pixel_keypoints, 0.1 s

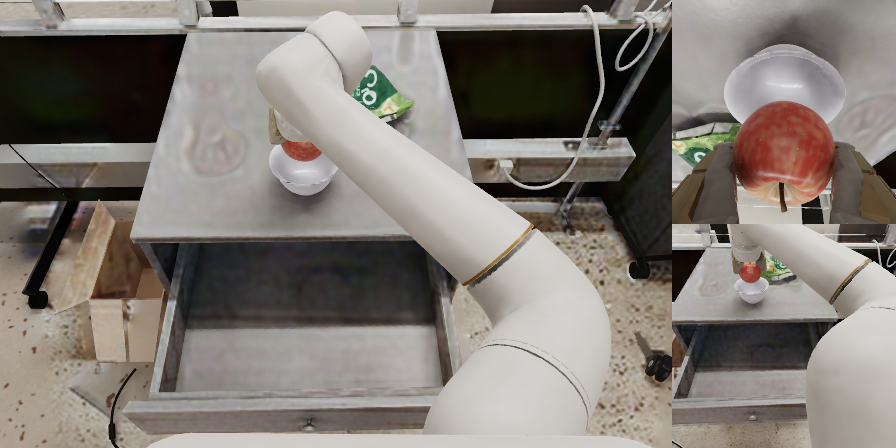R -51 -142 799, -9 13 99, -98 14 -11, 77. Camera 1149, 0 -60 -80

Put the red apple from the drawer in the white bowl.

R470328508484365504451372510
